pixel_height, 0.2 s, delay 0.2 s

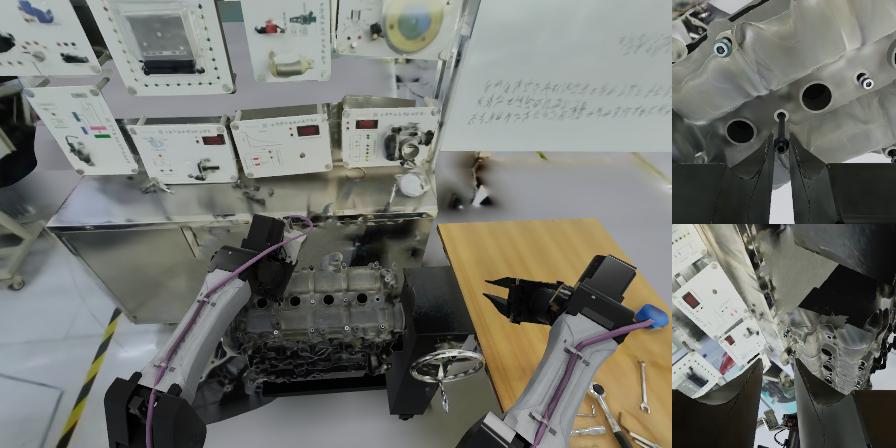R 311 589 386, -14 68 72, -17 70 -69, 23. L -141 677 438, 14 85 50, 91 8 -40, 10. Camera 888, -1 72 70, 100 1 0

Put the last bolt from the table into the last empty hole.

R493289298500500500501 L278293206499500500490
